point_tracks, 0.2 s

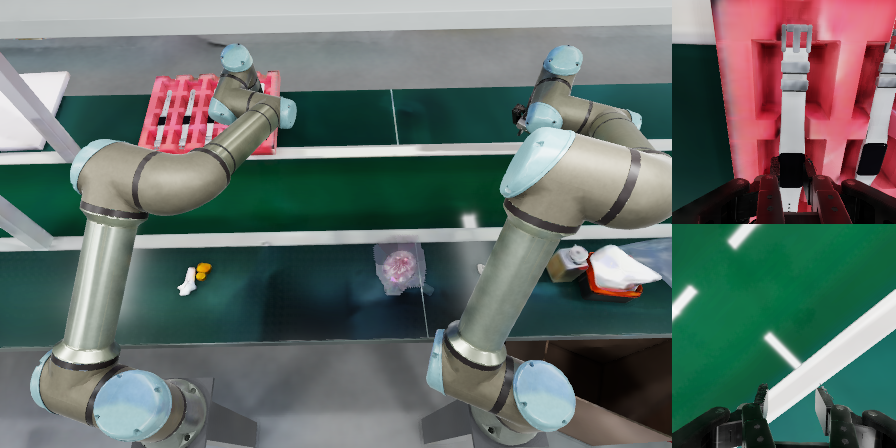R 568 -260 1194, 18 34 92, -73 -58 36, 45. L -257 -369 1340, -1 18 98, -100 3 -1, 23. Camera 1026, -1 -51 -86
0: (540.4, 111.5, 1.083)
1: (538.8, 141.3, 1.182)
2: (518.9, 130.2, 1.205)
10: (251.1, 94.5, 1.222)
11: (252.0, 112.7, 1.339)
12: (264.9, 112.3, 1.340)

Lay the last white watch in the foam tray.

0: (540.4, 111.5, 1.083)
1: (538.7, 141.3, 1.182)
2: (518.9, 130.3, 1.205)
10: (251.6, 97.3, 1.231)
11: (255.9, 114.9, 1.349)
12: (261.9, 114.7, 1.349)
